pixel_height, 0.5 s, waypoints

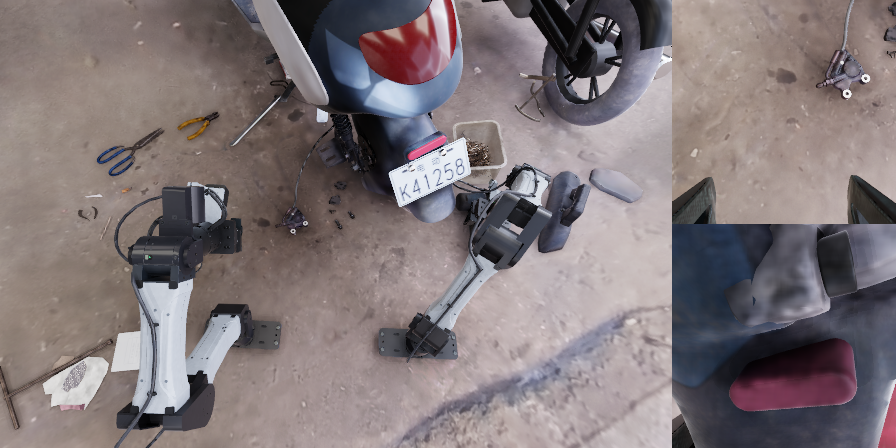R 420 929 465, -24 97 1, 93 23 -29, 65. L -247 664 325, 2 82 57, 100 0 -3, 66. Camera 951, -1 89 45, 100 1 0

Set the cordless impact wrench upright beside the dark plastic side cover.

R495214116501501501501 L224230287500500500499
